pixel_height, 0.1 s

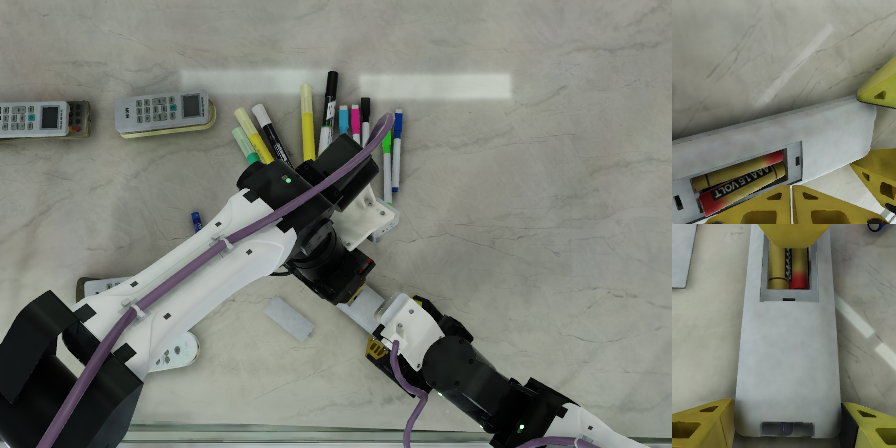R 57 834 34, -57 67 47, 64 0 77, 44. L 0 799 83, 31 91 -27, 68 -41 -60, 0. Camera 847, -1 98 20, 100 1 0

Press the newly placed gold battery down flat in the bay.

R390327013500500500490 L338286059500499501500
